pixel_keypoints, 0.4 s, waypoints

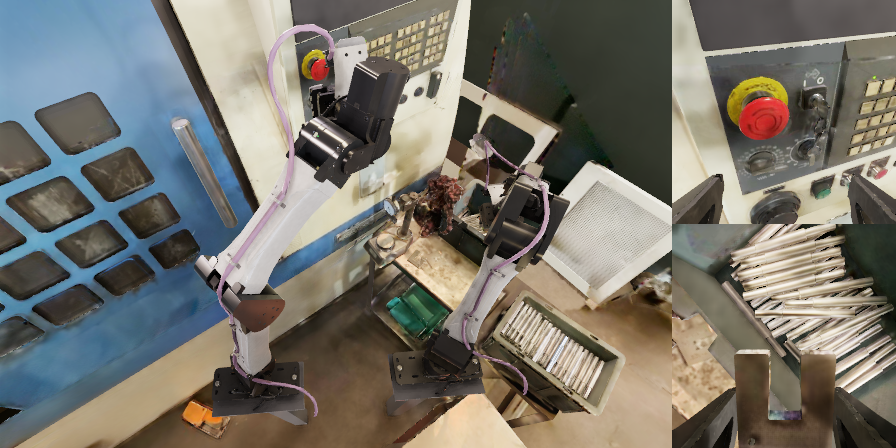R 469 -4 1014, 4 32 95, 100 -9 -1, 48. L 3 -242 594, -24 -69 68, 97 -22 12, 66. Camera 1046, -3 -56 -83

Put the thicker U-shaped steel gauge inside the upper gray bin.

R684465547656491536662484545 L521345500526291501477303500
